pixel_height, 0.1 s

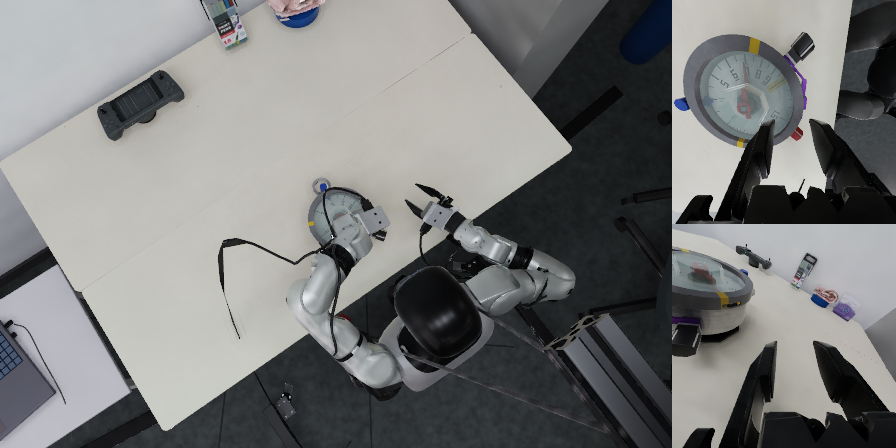R 168 1330 335, -74 24 63, 53 -38 76, 37. L 18 1307 224, 5 100 3, 48 0 -88, 37. Camera 1440, -1 98 20, 100 1 0

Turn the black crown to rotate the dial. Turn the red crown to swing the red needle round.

R410205101520488495501 L345238147506489484501
